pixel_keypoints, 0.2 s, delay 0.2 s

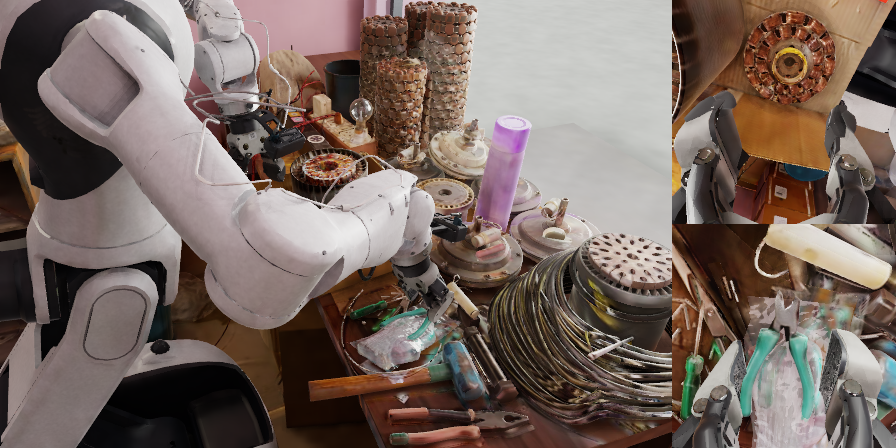R 160 139 986, 31 66 68, 69 33 -64, 57. L -148 -78 1105, 19 89 42, -74 42 -53, 61. Camera 720, -1 -82 -57

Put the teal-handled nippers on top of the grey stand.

R575563506572611507609641504 L409354500407454498442429501
